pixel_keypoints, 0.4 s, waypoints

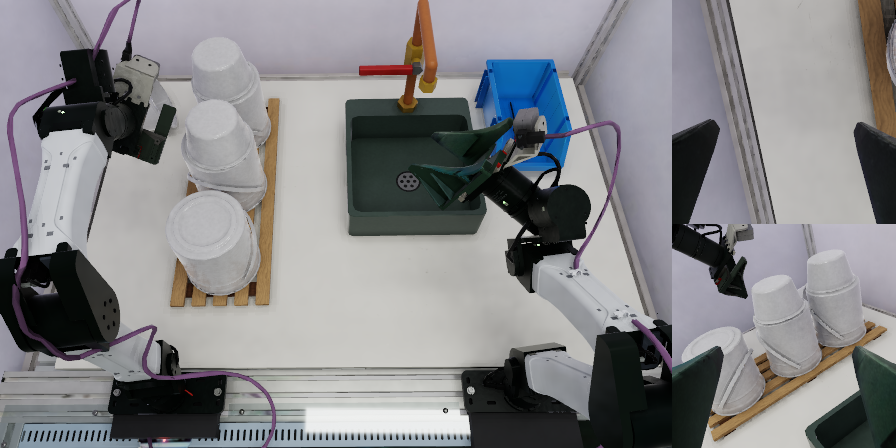R 142 -109 765, -78 -63 -2, 48 -62 62, 86. L -367 -152 907, -12 -24 96, 92 34 20, 87. Camera 943, -1 -48 -88

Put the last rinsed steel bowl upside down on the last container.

R656467500580422498606364502 L268356553325346534268340556
